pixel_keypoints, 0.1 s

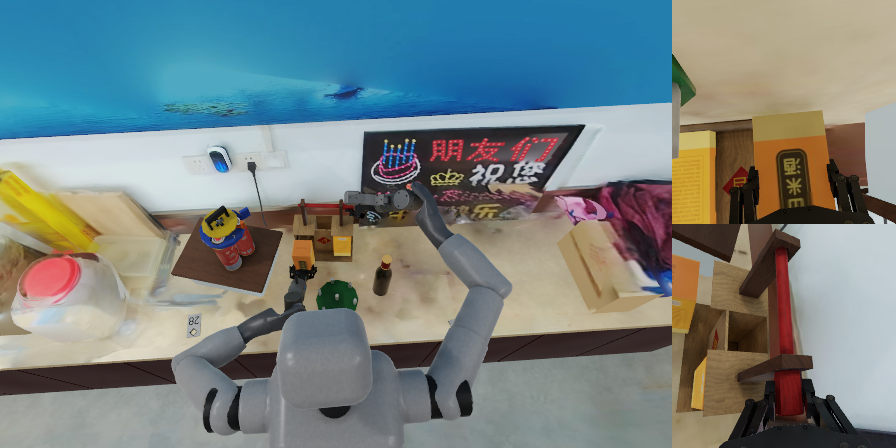R 44 -63 1206, -68 2 74, 3 -100 5, 25. L -123 164 1309, 4 -35 94, -100 -2 3, 62. Camera 1249, -2 -55 -83

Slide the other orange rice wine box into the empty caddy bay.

R538471502512479502513470501 L461585504462561503473562503
